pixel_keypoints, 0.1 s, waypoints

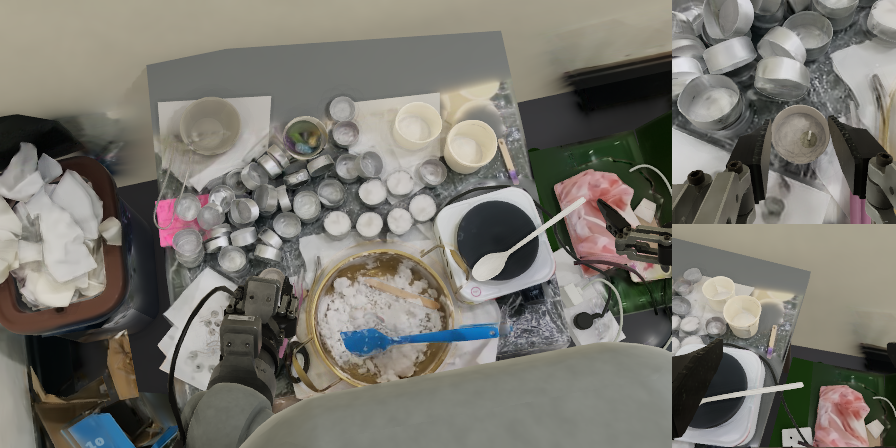R 341 -45 860, -31 -56 77, 92 -39 9, 100. L -89 79 1052, 6 -44 90, 100 10 -2, 37. Camera 1059, 0 -24 -97

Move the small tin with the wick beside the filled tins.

L424658500455589501418583500
